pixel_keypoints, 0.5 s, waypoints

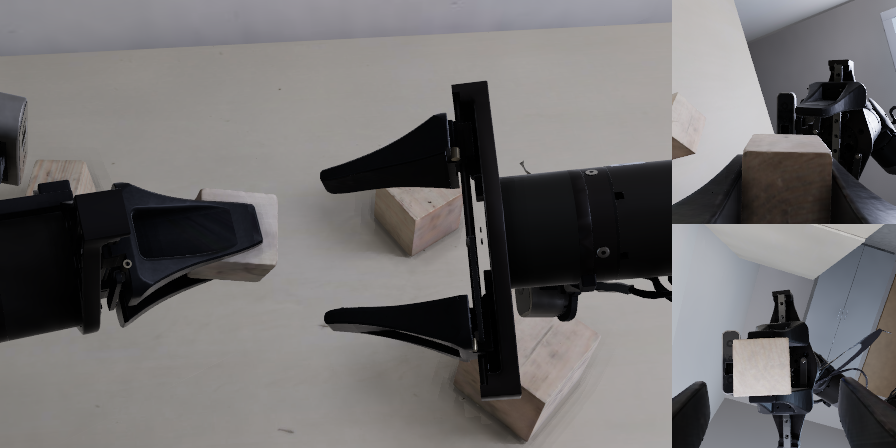R 8 13 447, -98 10 16, 4 95 -32, 69. L -60 8 449, 91 -17 38, 32 -30 -90, 38. Camera 686, 0 -59 -81

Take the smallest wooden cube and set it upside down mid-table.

R705497505472415502475644507 L174591493420514526412530451
